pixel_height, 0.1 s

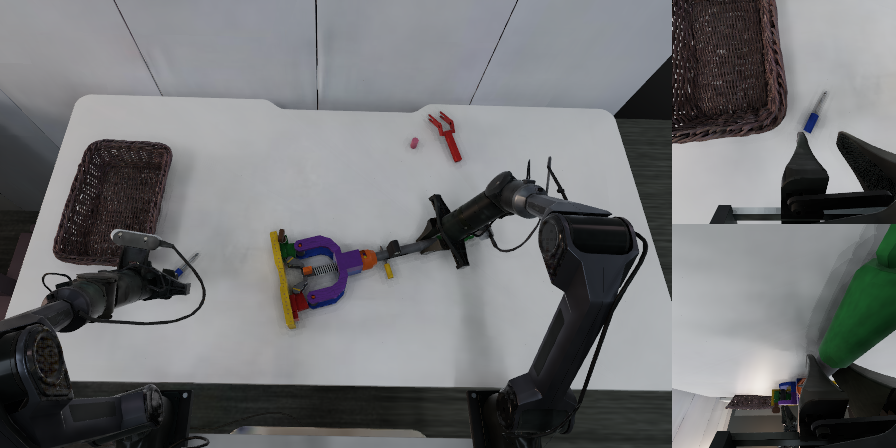R 220 882 349, -52 84 -13, 27 2 -96, 21. L -325 836 257, 6 91 42, 99 1 -15, 44. Camera 903, 2 91 41, 100 -3 0

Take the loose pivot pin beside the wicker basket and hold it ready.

R426245021500500500479 L160279066500503498501
